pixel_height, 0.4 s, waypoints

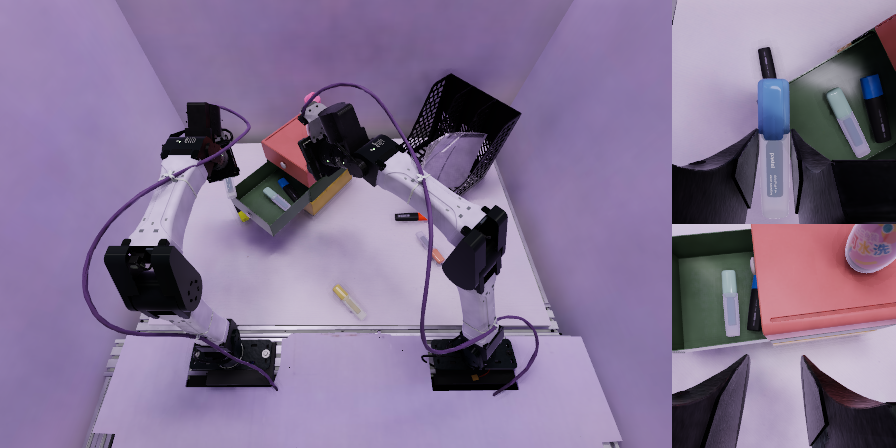R -66 583 542, -57 53 63, 74 0 67, 42. L -305 617 542, -21 75 63, 95 -1 32, 25. Camera 854, -2 85 52, 100 2 0

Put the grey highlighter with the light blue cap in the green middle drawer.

R316163271500501500499 L260187157504501499475
